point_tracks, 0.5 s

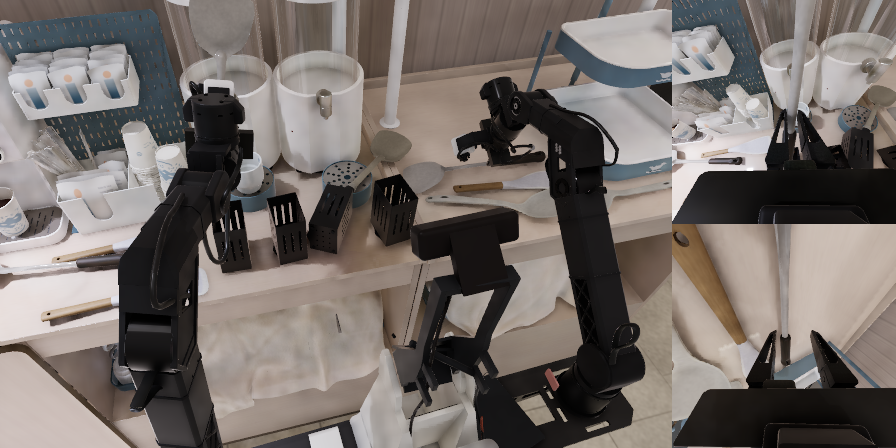R 368 -171 1104, 6 21 98, -18 -96 22, 45. L -196 -161 778, -20 -49 85, 97 -1 23, 13. Camera 769, 0 -67 -74
0: (502.2, 133.4, 0.987)
1: (491.0, 165.9, 1.097)
2: (484.3, 141.2, 1.111)
10: (220.7, 155.4, 0.676)
11: (231.3, 130.6, 0.782)
12: (211.5, 129.8, 0.774)

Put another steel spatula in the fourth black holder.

0: (497.5, 142.0, 1.017)
1: (487.2, 172.9, 1.125)
2: (481.1, 151.4, 1.140)
10: (231.9, 186.4, 0.725)
11: (235.4, 163.6, 0.833)
12: (224.2, 162.9, 0.828)
